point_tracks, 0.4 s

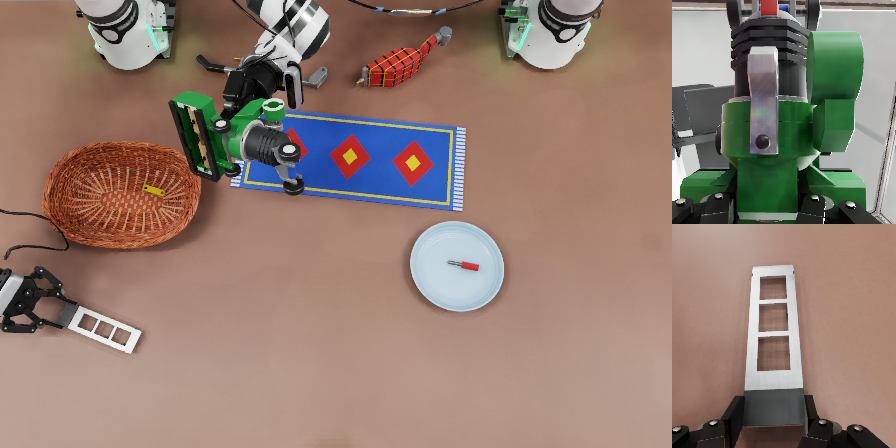R -573 188 1020, 56 47 68, -38 88 -29, 50. L -194 -168 866, -24 74 -63, -5 -66 -75, 41. Camera 1039, -2 -33 -94
0: (5.0, 291.7, 0.938)
1: (72.6, 297.9, 1.030)
2: (54.5, 328.7, 1.010)
10: (251.0, 92.3, 0.942)
11: (223.4, 116.1, 0.843)
12: (230.9, 143.5, 0.889)

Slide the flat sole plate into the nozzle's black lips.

0: (-28.0, 281.7, 0.855)
1: (42.7, 299.2, 0.941)
2: (34.1, 313.2, 0.932)
10: (250.9, 92.4, 0.942)
11: (225.8, 125.4, 0.858)
12: (228.4, 134.9, 0.874)
